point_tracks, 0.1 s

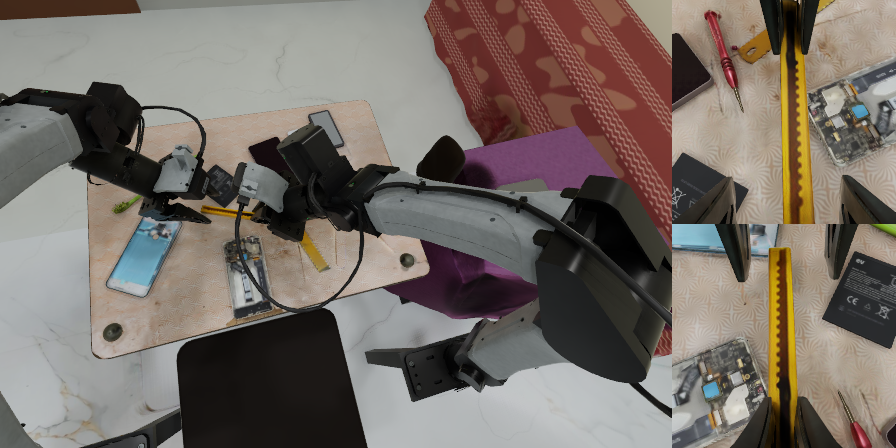R -136 -15 563, -78 16 61, 12 -91 39, 12. L -226 -33 563, 62 36 70, -13 92 -37, 51. Camera 614, 12 -37 -92
0: (308.4, 201.7, 0.490)
1: (256.6, 223.6, 0.557)
2: (260.5, 207.1, 0.569)
10: (135.2, 172.6, 0.479)
11: (201.5, 223.9, 0.550)
12: (212.7, 187.3, 0.576)

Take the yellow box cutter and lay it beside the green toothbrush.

0: (308.8, 199.9, 0.486)
1: (256.2, 217.8, 0.553)
2: (258.7, 207.5, 0.561)
10: (135.1, 171.0, 0.471)
11: (202.3, 223.5, 0.542)
12: (213.5, 186.2, 0.569)
